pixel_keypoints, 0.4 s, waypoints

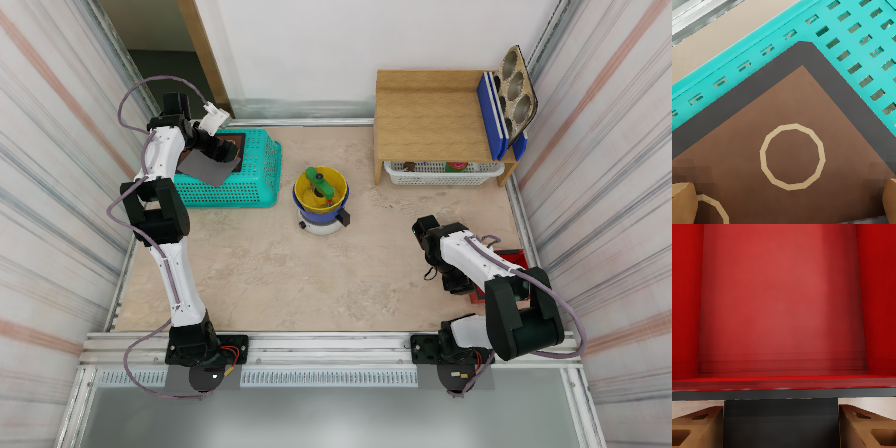R 336 139 956, 58 38 72, 3 87 -48, 44. L -334 -233 1088, 35 -5 94, 81 51 -27, 79. Camera 960, -1 -48 -88

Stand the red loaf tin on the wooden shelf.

R611560500627575489628585511 L355383491397409488372384495
